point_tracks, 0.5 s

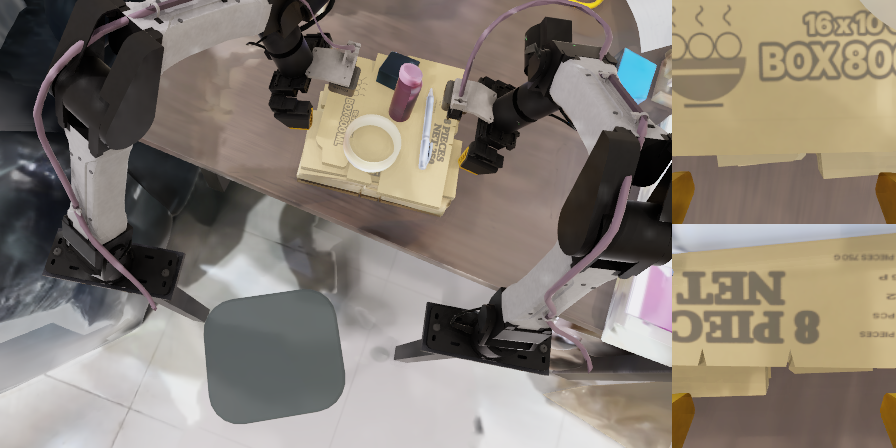R 226 -153 888, -42 18 89, 22 -93 29, 94. L -37 -217 884, 29 37 89, -25 92 -30, 94. Camera 867, 6 -28 -96
0: (521.4, 107.1, 0.781)
1: (464.5, 164.1, 0.871)
2: (474.2, 104.8, 0.905)
10: (287.9, 48.0, 0.777)
11: (305.2, 124.4, 0.867)
12: (322.8, 67.1, 0.901)

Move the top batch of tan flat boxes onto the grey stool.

0: (518.0, 113.8, 0.774)
1: (460.3, 170.6, 0.863)
2: (470.8, 111.1, 0.898)
10: (288.9, 52.1, 0.777)
11: (306.3, 128.1, 0.866)
12: (323.3, 70.5, 0.900)
